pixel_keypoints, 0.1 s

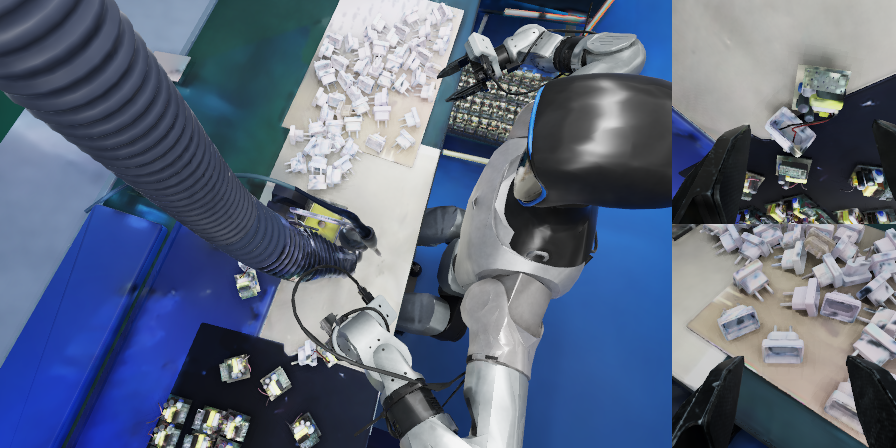R 242 -302 791, -84 33 44, -20 -93 32, 56. L 4 211 646, -18 33 93, 61 78 -16, 63. Camera 758, 0 -32 -95

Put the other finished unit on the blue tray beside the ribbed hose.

R665253500614319499603274501 L522665507522709496494646507
